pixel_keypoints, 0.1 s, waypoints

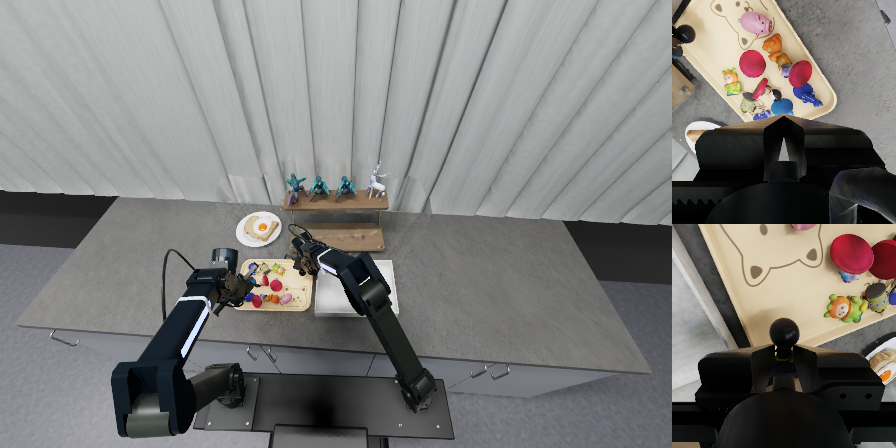R -123 170 1052, -27 32 91, -92 -37 -14, 19. L -278 209 840, 2 32 95, -61 75 -25, 0. Camera 987, 0 -63 -77

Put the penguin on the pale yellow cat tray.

R473560524471568521466565524 L396595499409604499413596499
